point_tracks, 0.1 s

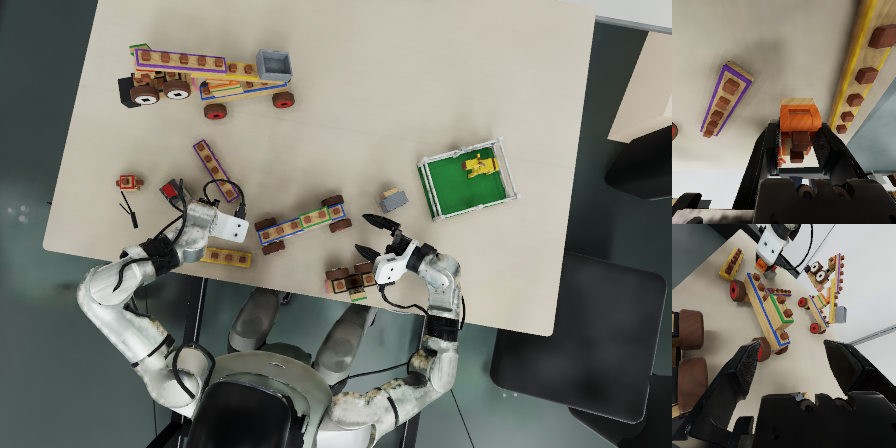R 56 18 802, -83 -42 36, 17 -81 -56, 71. L -285 -9 880, -24 -1 97, -30 95 -6, 31. Camera 935, 0 -7 -100
0: (418.3, 260.3, 0.760)
1: (359.4, 250.7, 0.828)
2: (368.7, 214.5, 0.777)
10: (201.4, 220.2, 0.763)
11: (202.4, 231.3, 0.878)
12: (209.8, 209.0, 0.881)

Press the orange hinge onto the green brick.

0: (418.4, 260.1, 0.760)
1: (359.4, 250.8, 0.828)
2: (368.8, 214.2, 0.776)
10: (199.8, 223.1, 0.738)
11: (202.7, 224.4, 0.854)
12: (207.5, 216.2, 0.855)
